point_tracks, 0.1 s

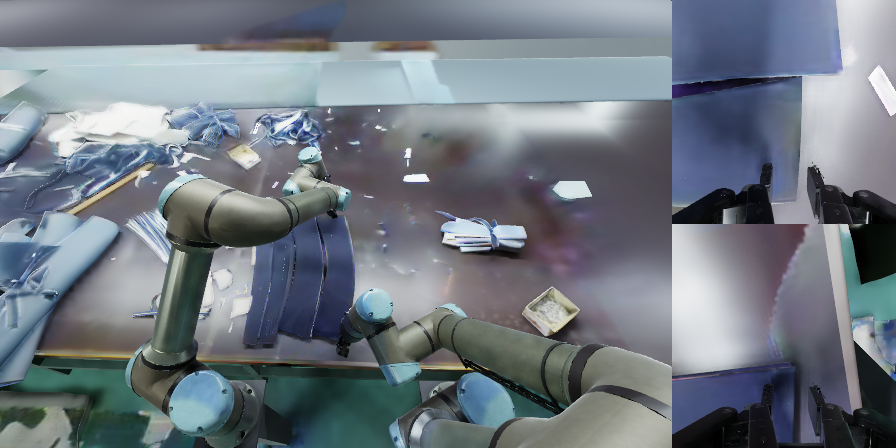R 17 352 851, -23 57 79, -29 73 -61, 31. L -9 -48 1187, 27 60 75, -12 -76 64, 31. Camera 915, -2 -65 -76
0: (352.4, 328.0, 0.756)
1: (343.9, 330.5, 0.867)
2: (339.2, 347.1, 0.835)
10: (325.4, 193.6, 1.096)
11: (333.2, 208.4, 1.203)
12: (334.6, 217.1, 1.170)

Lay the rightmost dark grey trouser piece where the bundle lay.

0: (352.4, 328.3, 0.759)
1: (343.8, 331.0, 0.869)
2: (339.2, 347.3, 0.838)
10: (325.3, 194.4, 1.101)
11: (333.0, 209.1, 1.207)
12: (334.4, 217.7, 1.175)
